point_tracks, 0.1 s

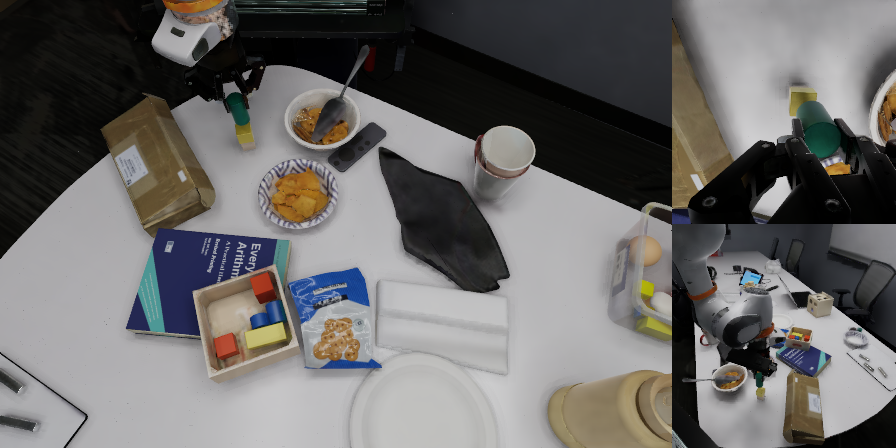R -182 -221 785, 2 42 91, 96 -25 10, 31. Camera 732, -1 -45 -89
0: (218.9, 51.6, 0.676)
1: (222.4, 106.1, 0.782)
2: (250.1, 100.0, 0.787)

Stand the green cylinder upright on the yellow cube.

0: (220.9, 54.6, 0.689)
1: (231.6, 108.0, 0.795)
2: (242.4, 105.6, 0.797)
